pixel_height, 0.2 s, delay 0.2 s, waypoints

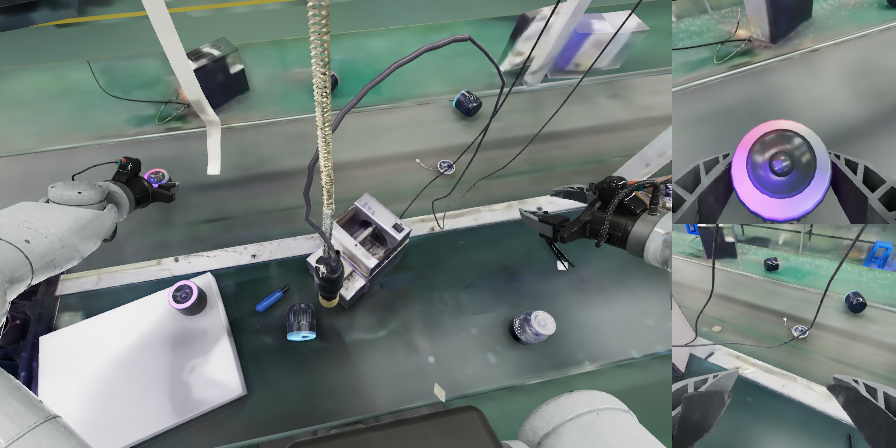R 386 532 335, -43 57 70, 85 -2 53, 79. L -422 663 481, 8 66 75, 98 10 -19, 58. Camera 726, 0 88 48, 100 0 0

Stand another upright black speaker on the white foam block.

L150217093499511510459
